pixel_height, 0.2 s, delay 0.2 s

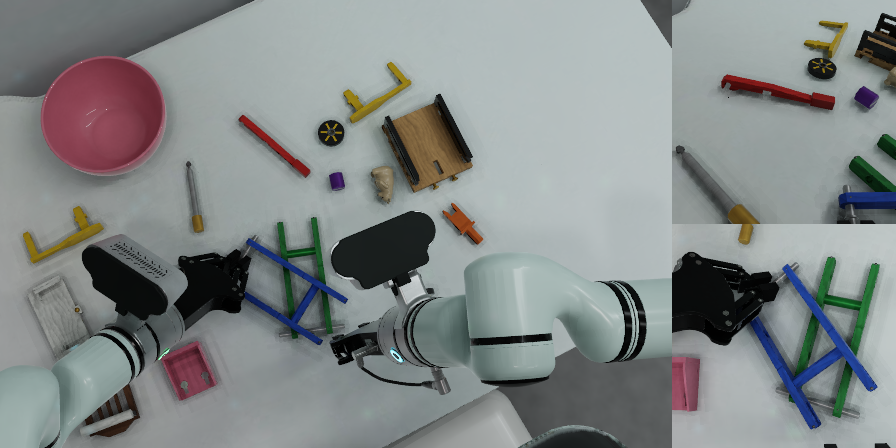R 21 873 84, -31 95 7, 87 26 42, 25. L -116 931 177, 46 68 57, 84 -13 -53, 8. Camera 949, 0 97 23, 100 0 0

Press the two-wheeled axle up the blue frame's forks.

R374327086491503498492 L236259037500500500492
